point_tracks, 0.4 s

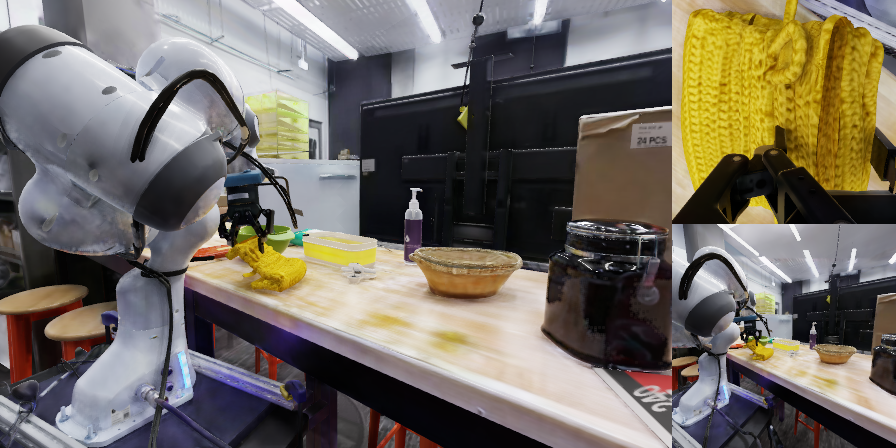R -209 66 778, 10 99 0, -99 10 9, 60. Camera 235, 0 -99 -13
0: (243.3, 201.5, 0.779)
1: (264.6, 250.0, 0.775)
2: (232.3, 253.2, 0.782)

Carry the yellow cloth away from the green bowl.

0: (241.3, 198.4, 0.778)
1: (253.6, 248.0, 0.775)
2: (237.5, 249.3, 0.779)
